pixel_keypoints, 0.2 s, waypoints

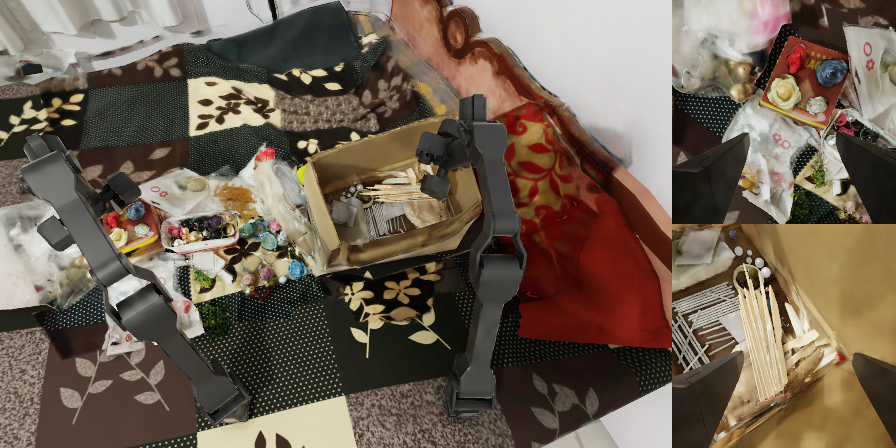R 227 -145 981, -33 7 94, 33 -92 18, 83. L -496 -6 845, -23 30 93, 67 -64 37, 66. Camera 975, -1 -53 -85

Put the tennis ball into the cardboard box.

R638393447598428462613373446 L249466500286478499252513501
